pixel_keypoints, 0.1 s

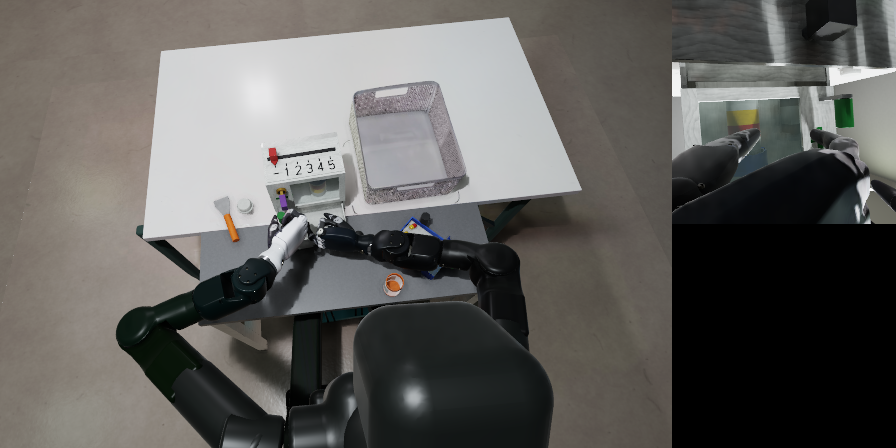R -48 -12 1013, -51 -55 66, -85 46 -26, 45, tips -15 76 175, -17 140 184, -23 96 122, -42 99 120, -60 102 115. L -127 -23 950, -35 -63 69, 94 -26 23, 38, tips -4 94 170, -6 150 180, 4 105 117, 24 109 118, 42 111 116. Camera 1043, -2 -40 -91

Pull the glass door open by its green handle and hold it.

R505533500493484501470503499t500500500i500500500 L455553490456495491427507488t500497501i500504500
